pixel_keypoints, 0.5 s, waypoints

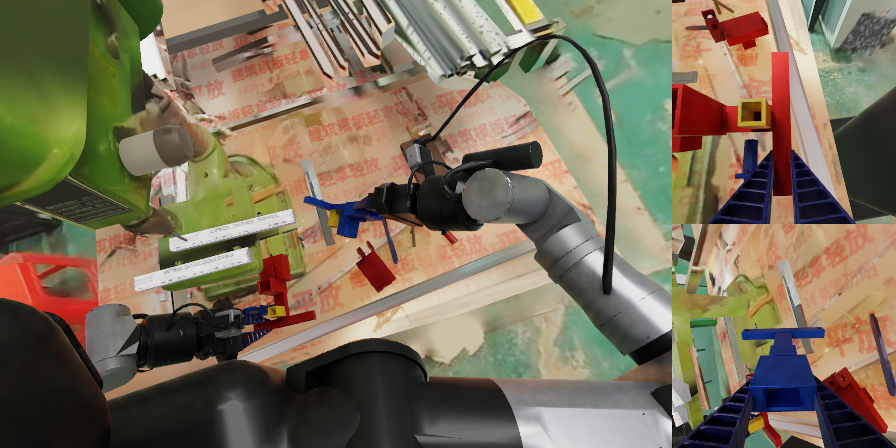R 62 -28 694, -59 -5 81, 78 23 58, 54. L -145 214 746, 80 5 60, 19 93 -32, 18. Camera 843, -11 -29 -95

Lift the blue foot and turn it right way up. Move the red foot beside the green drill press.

R604478462539483459550496430 L422639515469625539466613531
